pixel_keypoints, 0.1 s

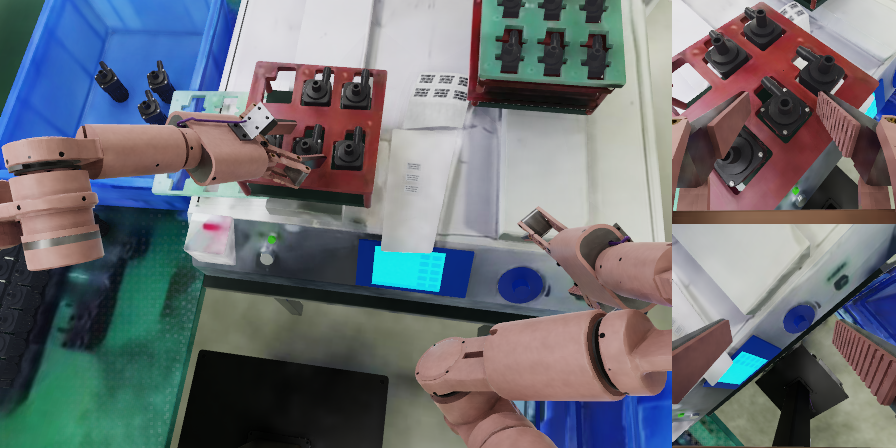R 282 48 619, 12 4 99, 63 77 -11, 81. L -44 -109 645, 58 -16 80, 60 74 -30, 60. Camera 875, -7 -33 -94

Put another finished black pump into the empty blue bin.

R751561500 L404386508487414506452351508
